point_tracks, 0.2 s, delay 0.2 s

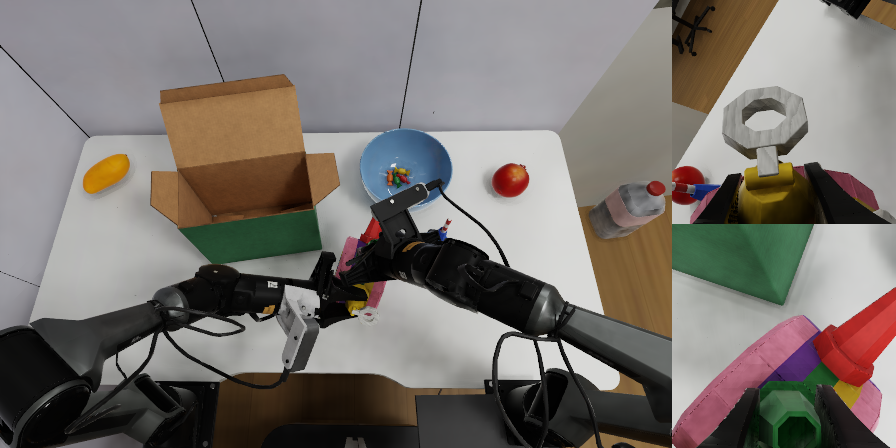R 56 43 670, -36 -6 93, 87 -37 32, 25. L 33 129 672, 93 15 33, -28 88 39, 28. Camera 862, -4 -41 -91
0: (409.2, 260.8, 0.559)
1: (358.4, 255.9, 0.663)
2: (381.9, 245.0, 0.677)
10: (284.5, 296.4, 0.633)
11: (352.0, 314.9, 0.681)
12: (360.7, 291.2, 0.663)

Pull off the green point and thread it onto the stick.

0: (414.4, 252.5, 0.526)
1: (366.0, 239.5, 0.633)
2: (376.9, 234.3, 0.639)
10: (284.0, 295.4, 0.633)
11: (354.3, 306.9, 0.675)
12: (357.8, 296.9, 0.668)
